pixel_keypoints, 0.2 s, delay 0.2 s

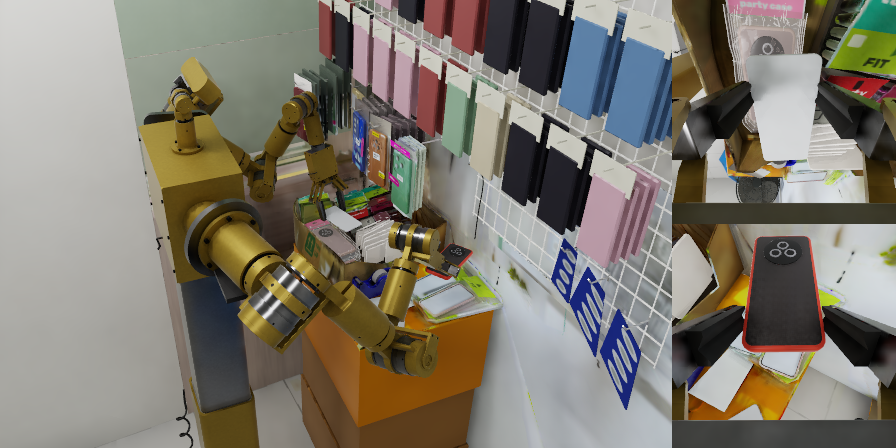R 297 125 1934, 41 26 87, 81 34 -48, 75. L -9 -33 2205, 20 88 43, 81 -40 42, 62. Camera 1348, 0 -83 -56

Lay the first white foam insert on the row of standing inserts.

R593552500593558499618575501 L490432498508475497490489499
